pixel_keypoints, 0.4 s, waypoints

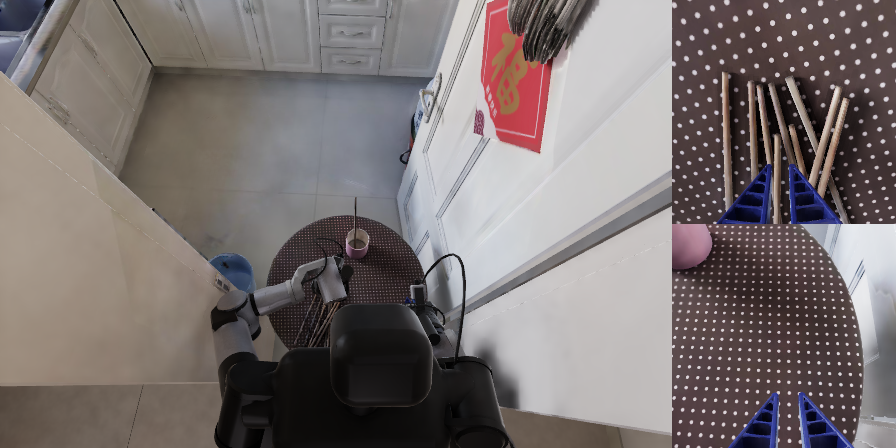R 248 249 1200, -6 -32 95, 100 -9 3, 16. L -23 247 1265, 0 29 96, 95 30 -9, 14. Camera 1314, -1 -39 -92

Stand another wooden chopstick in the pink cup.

R584641500571612500578610500 L486616493488637483482632483
